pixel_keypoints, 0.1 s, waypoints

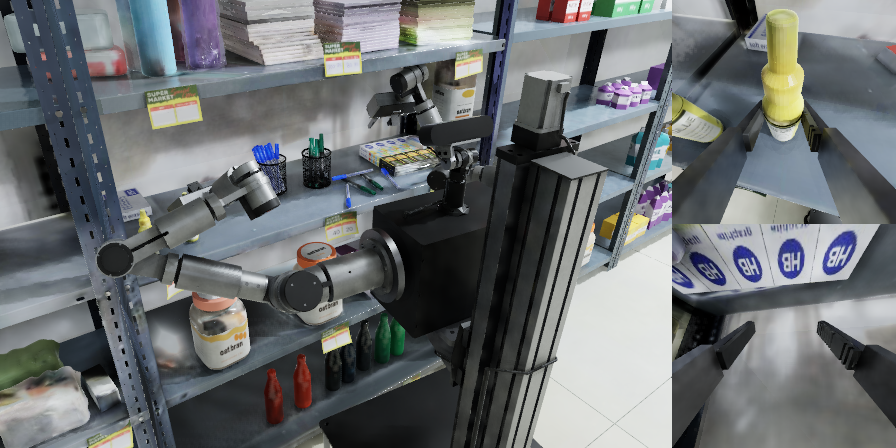R 144 -329 1686, -28 28 92, -92 20 -34, 64. L -346 -15 1201, -58 28 77, 68 -36 64, 32. Base. Camera 638, 0 -87 -49

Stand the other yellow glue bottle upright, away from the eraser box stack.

R557324500556349501531354499 L373467501368484508339501494 B500500499
